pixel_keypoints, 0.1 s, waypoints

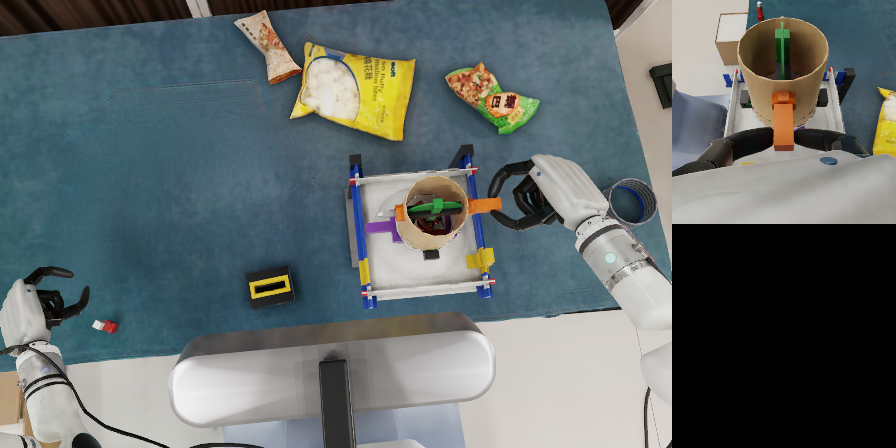R 218 -27 802, -76 21 62, -8 -97 24, 15, tips 2 102 114, -13 118 145, -18 69 92, -34 75 80, -50 77 69. L -418 96 930, 49 -44 75, -76 -63 13, 29, tips -1 97 119, 17 124 146, 21 69 88, 37 74 78, 53 78 69. Camera 1119, 0 -23 -97

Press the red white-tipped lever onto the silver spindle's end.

R743438501656482502654462498t500500501i500500500 L174689516231609515253643513t500500499i500499500m500500500
